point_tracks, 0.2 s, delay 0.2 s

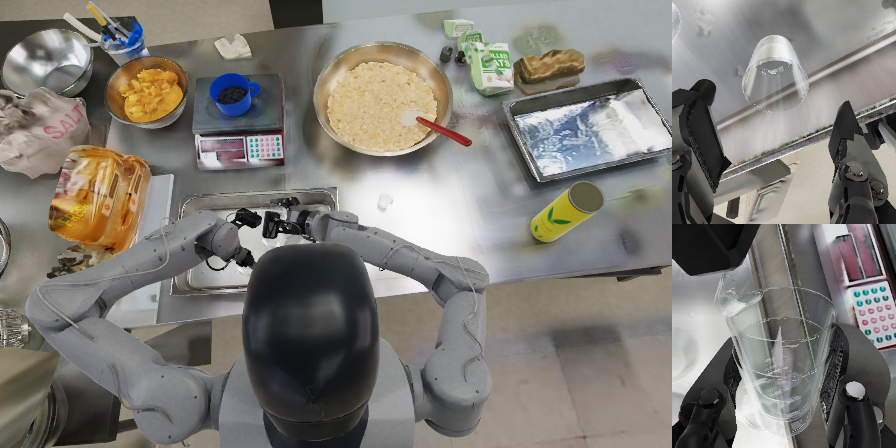R -177 -39 1142, -79 -25 55, 17 -97 -19, 51. L -266 105 1146, 9 35 93, 88 41 -23, 65. Camera 1209, -2 -36 -93
0: (305.8, 220.5, 1.076)
1: (272.8, 222.2, 1.149)
2: (276.2, 198.3, 1.135)
10: (230.3, 248.2, 1.034)
11: (256.4, 266.6, 1.136)
12: (232.1, 254.1, 1.156)

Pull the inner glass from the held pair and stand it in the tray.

0: (305.8, 220.3, 1.076)
1: (273.8, 215.4, 1.145)
2: (275.2, 205.2, 1.139)
10: (223.4, 233.4, 1.013)
11: (260.6, 247.3, 1.106)
12: (237.2, 236.7, 1.140)
